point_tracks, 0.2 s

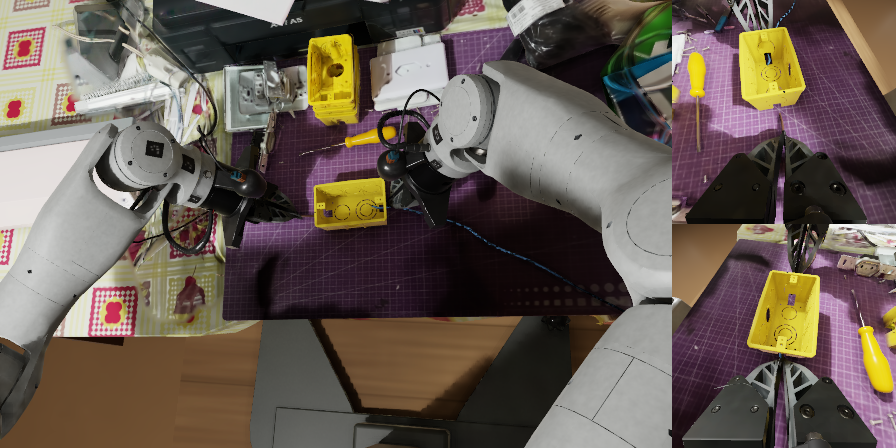R 80 -32 891, -35 36 86, -19 -93 31, 2. L -60 -15 926, 74 26 61, -14 96 -24, 3. Camera 860, -23 -26 -94
0: (431.8, 165.7, 0.787)
1: (393.1, 209.2, 0.887)
2: (389.8, 195.0, 0.894)
10: (228.3, 190.5, 0.853)
11: (294.9, 221.2, 0.924)
12: (297.2, 206.9, 0.929)

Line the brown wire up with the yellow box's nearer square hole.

0: (431.8, 165.7, 0.787)
1: (393.0, 208.5, 0.888)
2: (390.1, 195.8, 0.894)
10: (229.9, 189.7, 0.851)
11: (296.8, 219.5, 0.922)
12: (298.8, 206.8, 0.927)
